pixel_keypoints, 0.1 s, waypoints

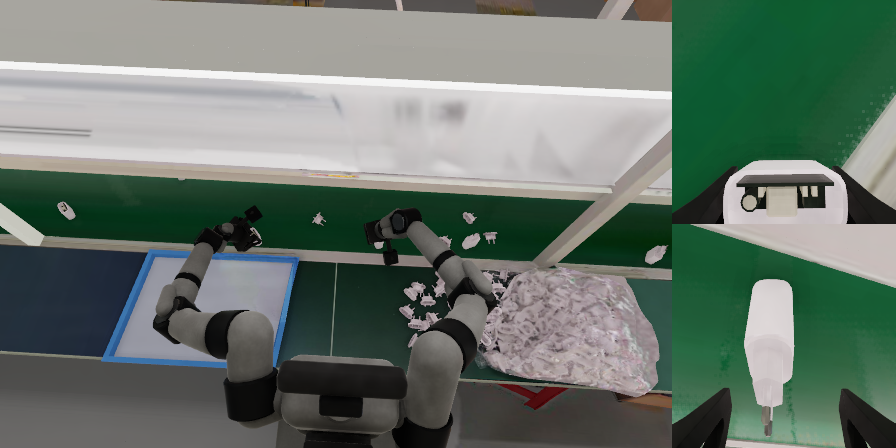R 137 30 1305, -11 14 99, -97 22 -14, 57. L -275 42 1341, 46 13 88, 58 70 -41, 48. Camera 1221, 0 -50 -87

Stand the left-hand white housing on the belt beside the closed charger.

R555508465560511468534519467 L409507488438522490429504488
